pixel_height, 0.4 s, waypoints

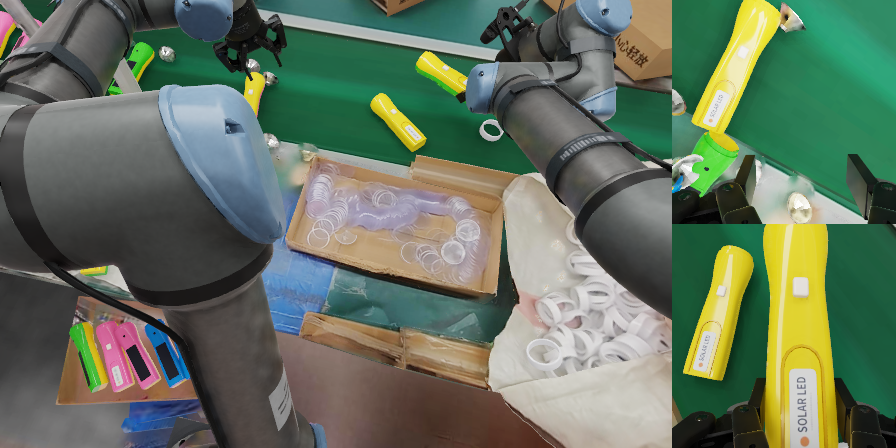R 299 650 637, -36 87 34, 68 0 73, 45. L -148 603 651, 18 98 12, 90 -21 37, 63. Camera 768, 1 90 43, 100 -1 0

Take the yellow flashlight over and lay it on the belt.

R458117032500497500460 L247080114508538520499
